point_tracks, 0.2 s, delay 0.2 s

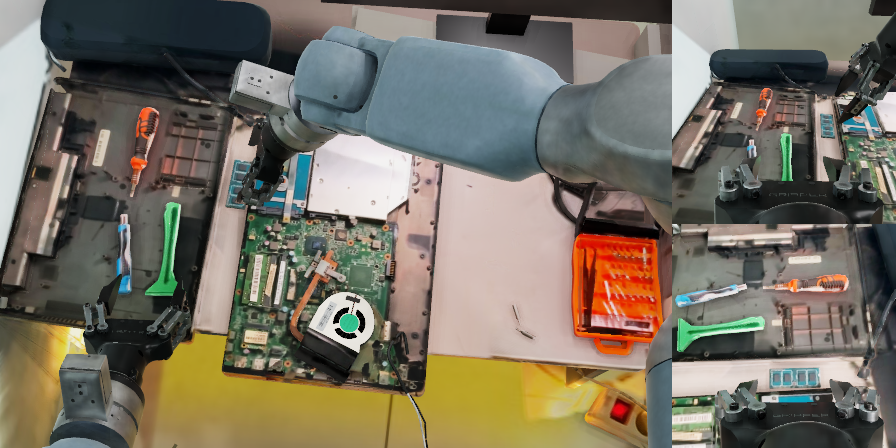R -116 -66 1090, -41 25 88, 16 -93 34, 80. L -215 66 989, 4 -58 81, 100 5 -2, 69. Camera 1063, 0 -33 -94
0: (278.4, 141.0, 0.985)
1: (237.1, 208.4, 1.073)
2: (252.9, 137.7, 1.107)
10: (124.4, 354.0, 0.891)
11: (188.3, 282.8, 0.988)
12: (111.4, 279.1, 0.990)

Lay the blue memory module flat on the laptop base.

0: (271.8, 138.2, 0.988)
1: (236.5, 207.5, 1.079)
2: (249.4, 135.1, 1.112)
10: (122.5, 353.2, 0.891)
11: (186.6, 281.7, 0.987)
12: (108.7, 278.4, 0.989)
